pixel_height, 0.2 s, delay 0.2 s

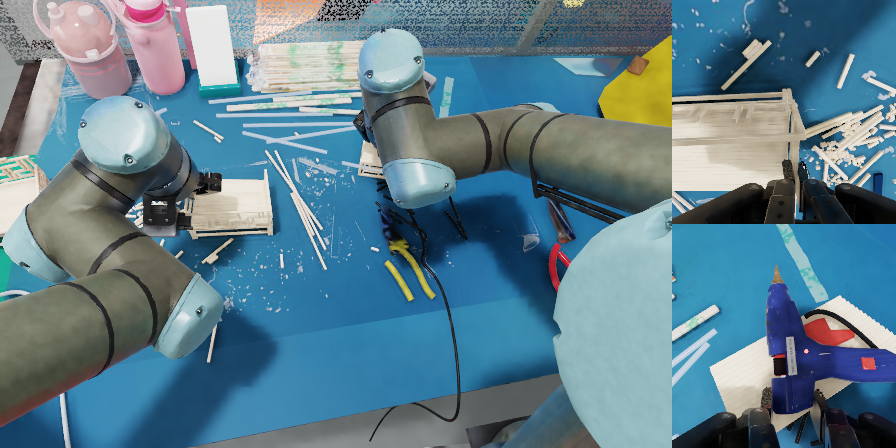R 162 681 479, 21 94 25, 80 -2 -60, 33. L -177 678 386, -2 94 34, -100 0 -5, 5. Camera 745, 8 89 44, 100 -9 0

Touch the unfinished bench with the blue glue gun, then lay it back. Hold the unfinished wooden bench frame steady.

R392155067500500500521 L187191071500500500540
